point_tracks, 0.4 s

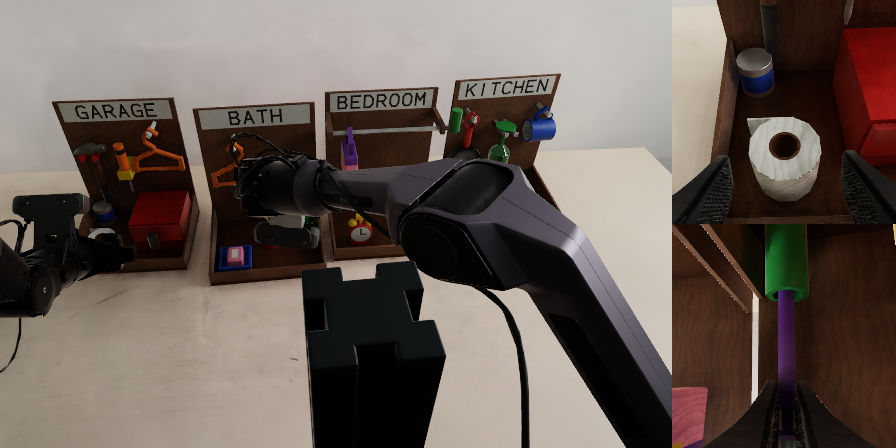R -57 -76 791, 11 -16 98, -99 -10 10, 8. L -368 31 768, -7 -20 98, 100 -5 6, 60. Camera 579, 0 -76 -65
0: (283.5, 181.9, 0.673)
1: (308.8, 176.4, 0.789)
2: (291.2, 174.8, 0.792)
10: (58.4, 265.9, 0.651)
11: (122.2, 242.7, 0.770)
12: (68.7, 245.6, 0.766)

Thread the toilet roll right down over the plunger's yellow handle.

0: (281.9, 178.1, 0.669)
1: (305.3, 170.7, 0.784)
2: (292.8, 169.8, 0.787)
10: (69.5, 260.9, 0.681)
11: (129.3, 240.0, 0.801)
12: (77.7, 242.6, 0.796)
